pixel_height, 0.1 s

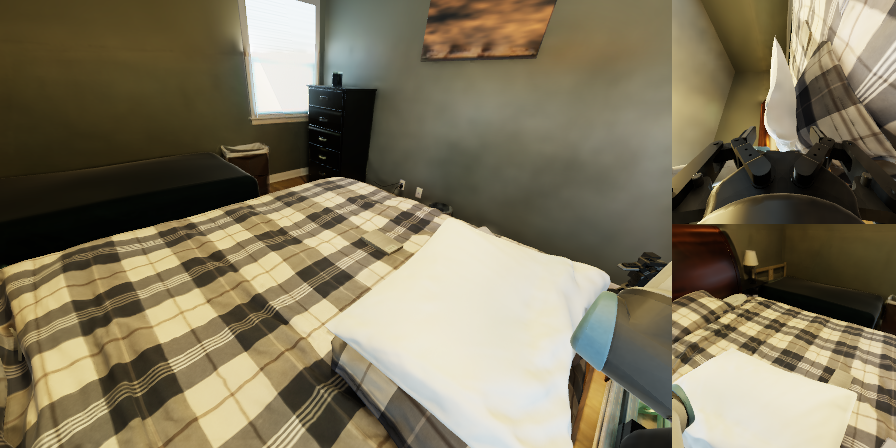R 817 460 533, -100 5 5, 5 100 -2, 85. Camera 644, 2 51 86, 100 -5 0

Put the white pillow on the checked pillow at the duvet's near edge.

R614280183500500500501
